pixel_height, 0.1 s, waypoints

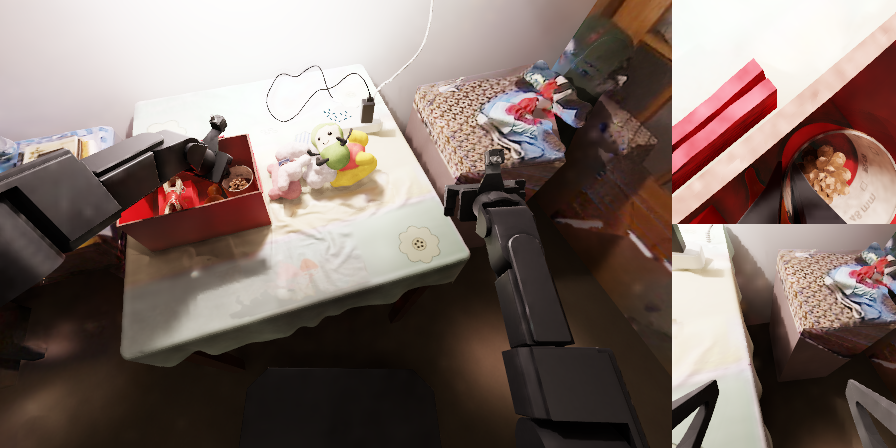R 300 512 388, 10 53 84, 99 -16 -2, 99. L -266 570 473, 16 90 40, 93 -1 -37, 6. Base. Camera 621, 1 86 50, 100 -1 0

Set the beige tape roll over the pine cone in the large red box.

R474189109500500500500 L225174051500500500509 B500500501
